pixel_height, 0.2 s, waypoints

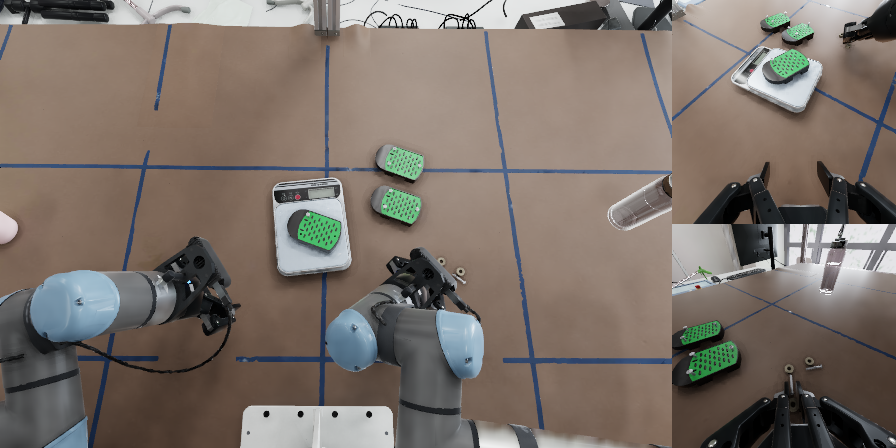R 193 768 168, 54 71 45, 65 -1 -76, 14. L -196 731 127, 31 93 21, 57 0 -82, 71. Camera 786, 1 94 33, 100 -1 0

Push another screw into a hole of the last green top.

R430274016500500500501 L225291055500499499500
